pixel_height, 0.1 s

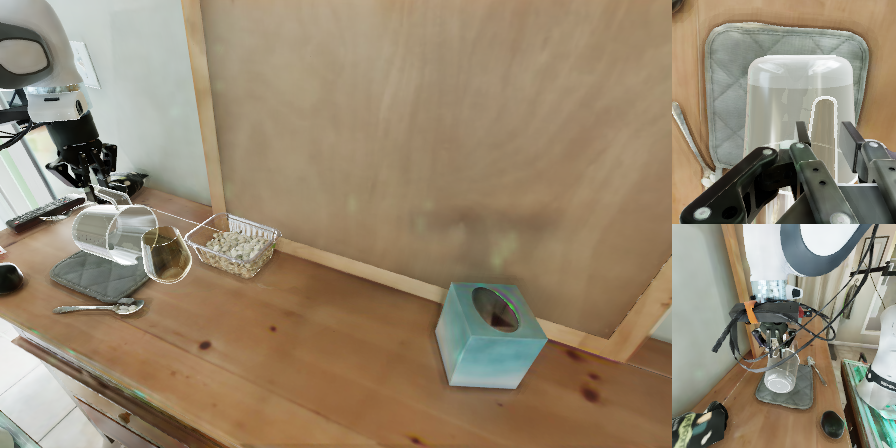R -488 366 611, 2 100 -3, 30 2 95, 29. Camera 524, 3 57 82, 100 -5 0

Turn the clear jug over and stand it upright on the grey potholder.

R097194156510498525501
